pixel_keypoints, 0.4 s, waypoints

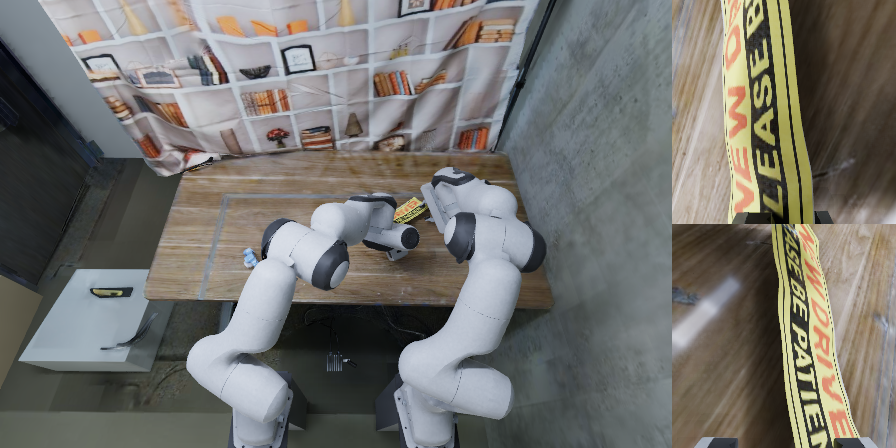R 352 -48 1404, -57 24 79, -40 -91 -1, 41. L 170 37 1375, -22 -3 98, 38 92 11, 10. Camera 1225, 0 -53 -85

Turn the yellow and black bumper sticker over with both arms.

R612467509590490508585473508 L556516502545518501543511502
